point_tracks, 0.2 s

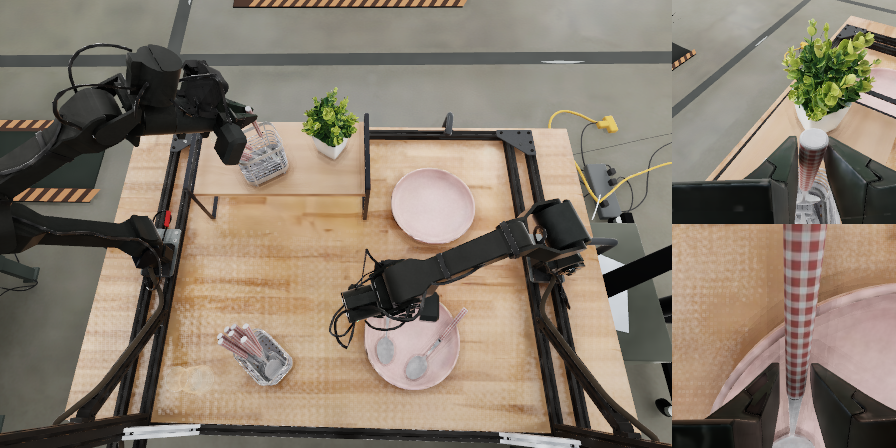R 118 193 866, 3 38 92, 99 8 -6, 16. L -159 -199 707, 72 -20 66, 53 78 -34, 14. Camera 910, -2 -38 -92
0: (394.5, 299.3, 0.755)
1: (380.5, 309.6, 0.867)
2: (396.8, 311.1, 0.865)
10: (184.2, 116.3, 0.627)
11: (252.9, 121.3, 0.701)
12: (244.5, 108.7, 0.712)

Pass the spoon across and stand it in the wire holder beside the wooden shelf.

0: (394.6, 299.3, 0.755)
1: (384.2, 309.9, 0.866)
2: (393.2, 310.7, 0.865)
10: (184.5, 116.6, 0.628)
11: (255.7, 125.4, 0.698)
12: (242.2, 105.3, 0.716)
